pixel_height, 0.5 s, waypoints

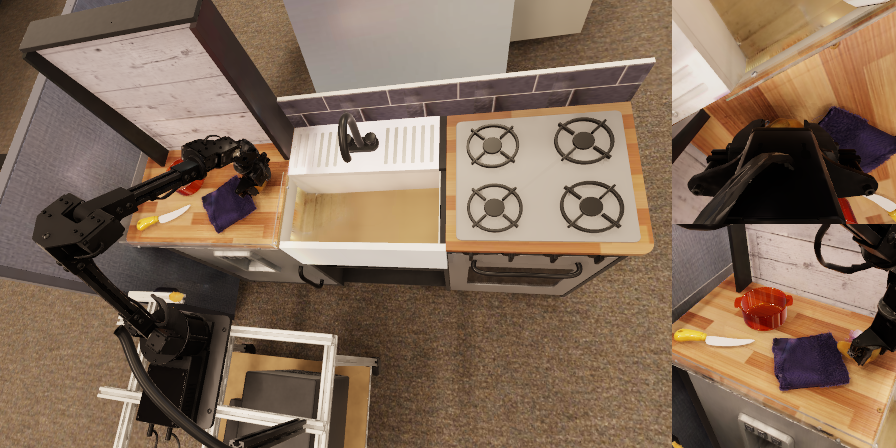R -364 668 364, -15 99 9, -56 -1 -83, 34. Camera 700, -26 90 34, 96 28 0

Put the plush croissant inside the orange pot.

R256177048504500496466
